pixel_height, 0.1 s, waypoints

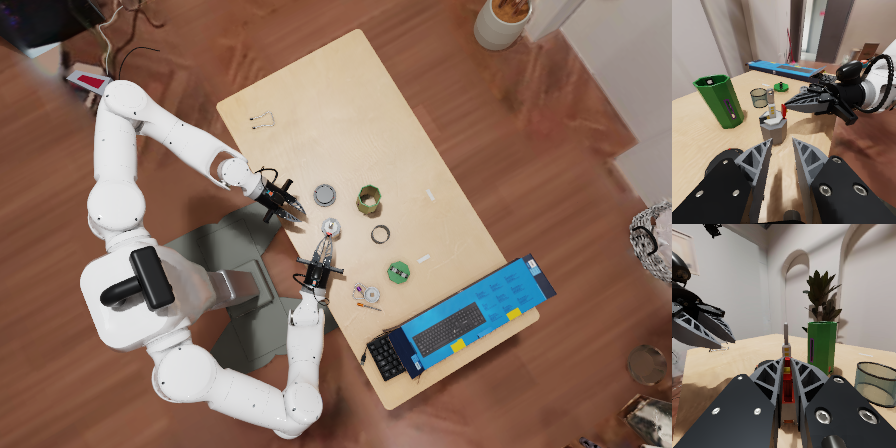R -25 1315 139, 26 -1 97, 97 1 -26, 9. L -107 1291 205, 75 49 -43, -50 0 -87, 23. Camera 1407, 0 99 14, 100 0 0

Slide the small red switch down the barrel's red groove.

R328238090500500500491 L301216115500500500502
